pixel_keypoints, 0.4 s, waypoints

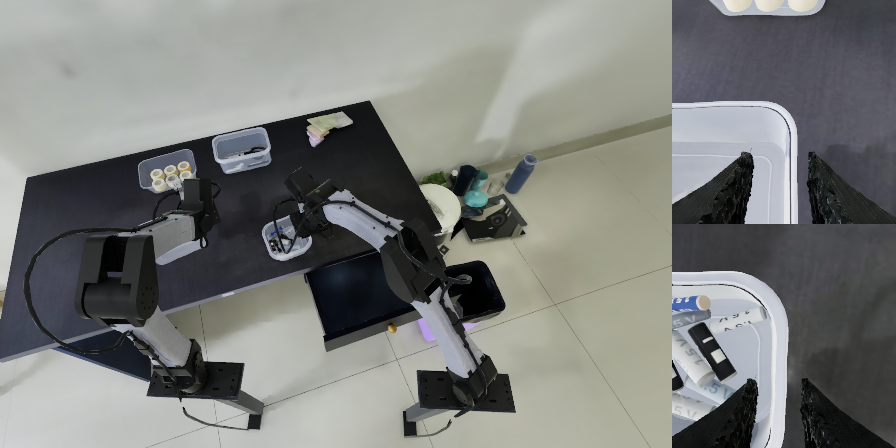R -81 14 995, -24 28 93, 90 -29 32, 28. L -392 -27 994, -43 -11 90, 87 -33 37, 33. Camera 900, -1 -53 -85

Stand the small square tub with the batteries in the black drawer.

R479491512464511513477506510 L366496499374486502352496498
